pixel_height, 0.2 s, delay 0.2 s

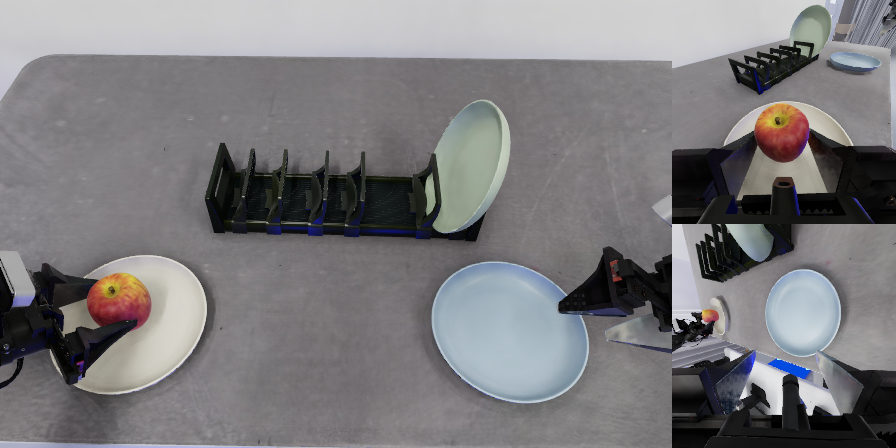R 273 489 251, -60 79 15, 79 61 -7, 84. L -275 565 310, 70 45 55, 61 1 -79, 64. Camera 622, 0 79 61, 100 0 0

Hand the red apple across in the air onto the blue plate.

R591318142499496500501 L114293086501501496459
